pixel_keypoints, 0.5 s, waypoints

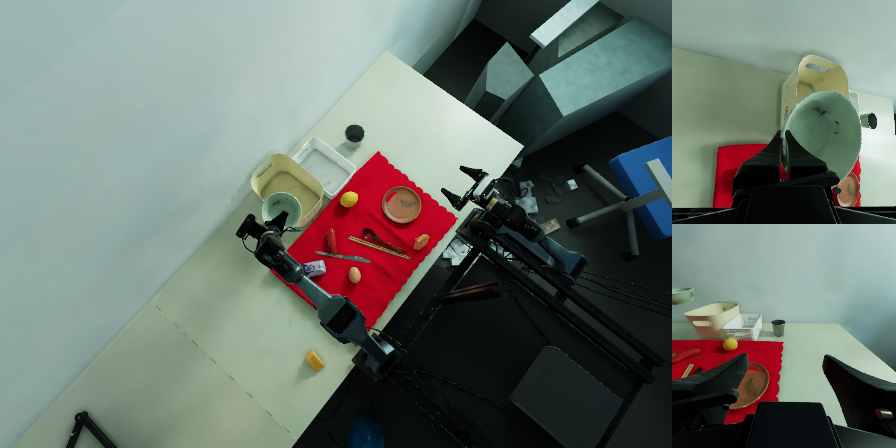R 401 -148 1263, -75 -57 34, 65 -73 20, 100. L -207 7 1189, -15 -29 94, 58 -80 -16, 4. Camera 1376, 1 -25 -97

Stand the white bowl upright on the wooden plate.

R649464500 L492494516492476516488481515
